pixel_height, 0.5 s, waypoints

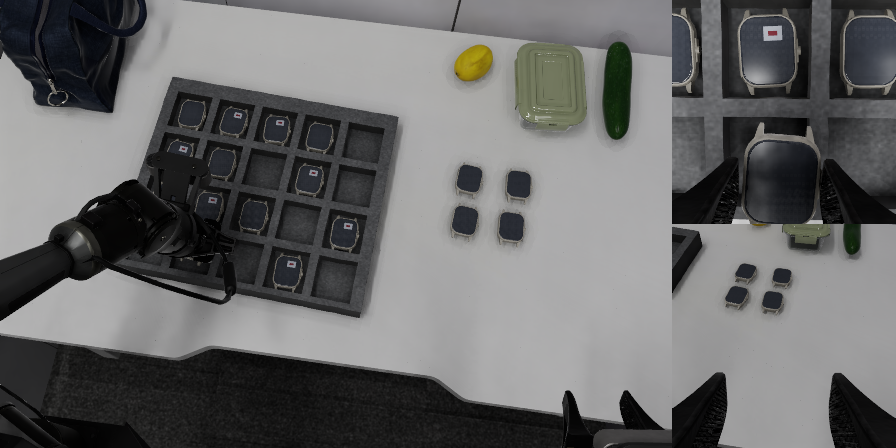R 265 695 67, 3 54 84, 100 -4 -1, 47. L -191 852 301, 4 97 23, 97 1 -23, 38. Camera 936, 0 93 36, 100 0 0

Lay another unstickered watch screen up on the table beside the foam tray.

R598406241500500500501 L317267092499560500488
